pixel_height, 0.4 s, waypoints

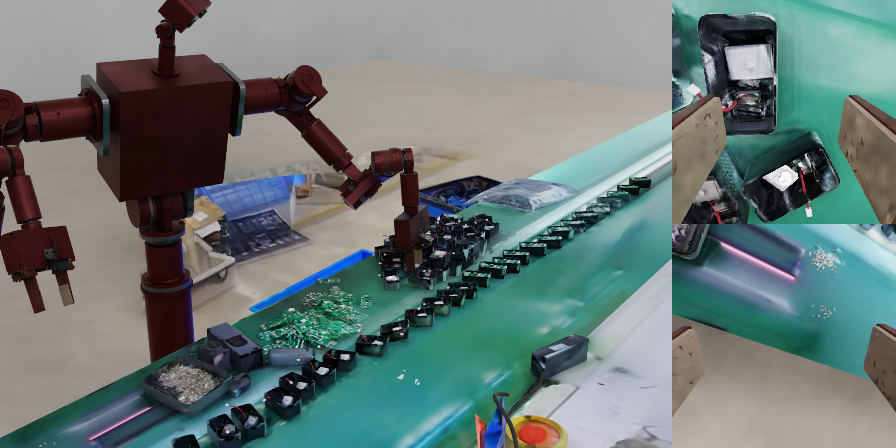R -537 627 1288, 29 89 -36, -32 -27 -91, 74. L 209 779 1836, 9 99 -5, -44 -1 -90, 49. Base. Head 44 51. Camera 854, 0 34 94, 100 0 0

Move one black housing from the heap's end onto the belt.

R053302227500500500500 L417269057499500500470
